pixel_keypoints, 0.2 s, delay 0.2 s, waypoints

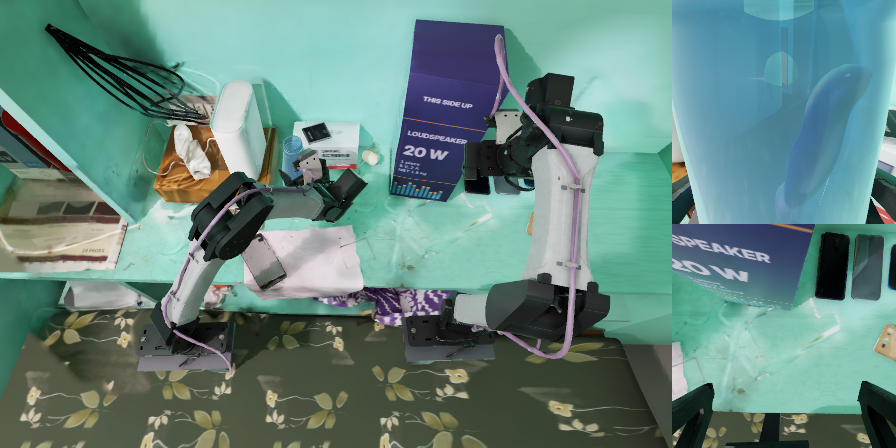R 312 -116 713, -1 4 100, 100 -1 1, 90. L -111 -153 926, -61 -66 44, 79 -53 30, 73. Camera 875, 1 -47 -88

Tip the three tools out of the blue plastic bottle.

L484442456469389458443411461
